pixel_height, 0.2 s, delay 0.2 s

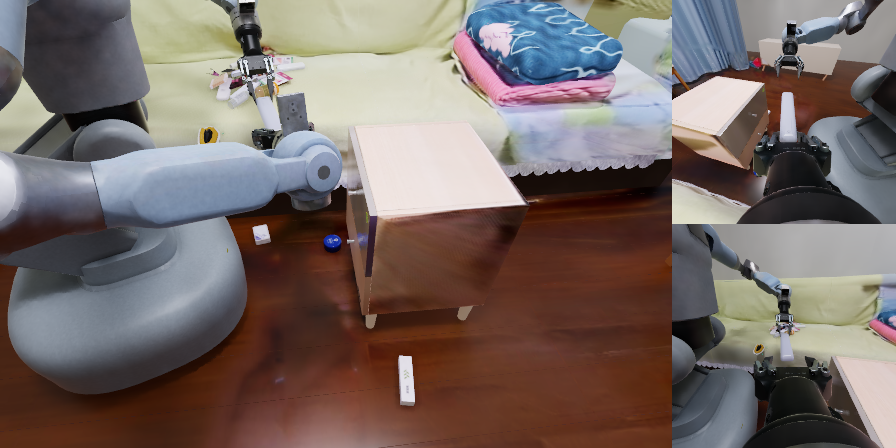R -120 376 694, -26 31 91, 96 0 27, 75. L -190 410 909, 23 64 -73, -95 -3 -32, 40. Camera 543, 0 68 73, 100 1 0

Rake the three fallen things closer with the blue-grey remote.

R280129166500500500499 L266095144499505497460
